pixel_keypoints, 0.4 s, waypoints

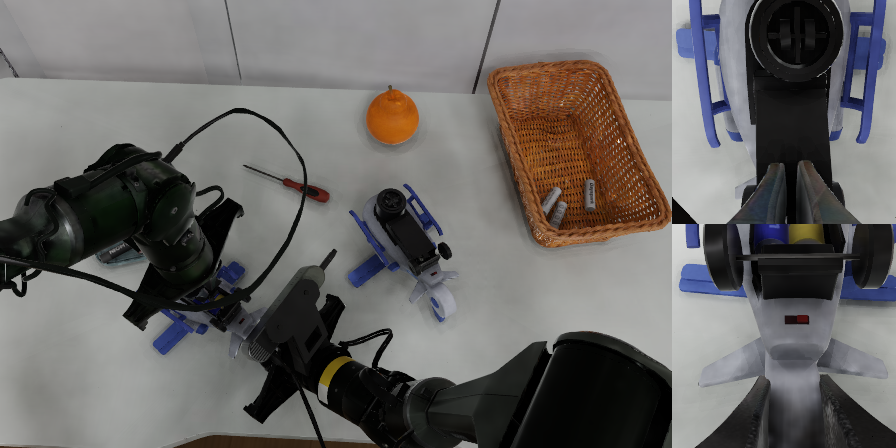R -93 140 721, -68 -14 72, 56 -72 40, 16. L -156 70 676, 2 44 90, 57 -74 35, 6. Camera 761, 0 -48 -88

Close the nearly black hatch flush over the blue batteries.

R490715500420679504430660495 L356557536386603530376624533
